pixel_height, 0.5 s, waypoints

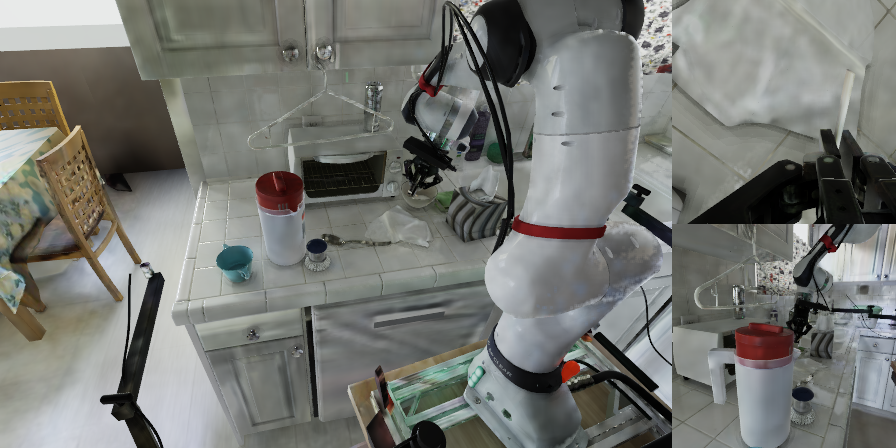R 244 615 923, -28 96 -3, -77 -21 61, 4. Camera 925, 0 63 78, 100 0 0

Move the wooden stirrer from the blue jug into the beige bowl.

R412194285501500500496
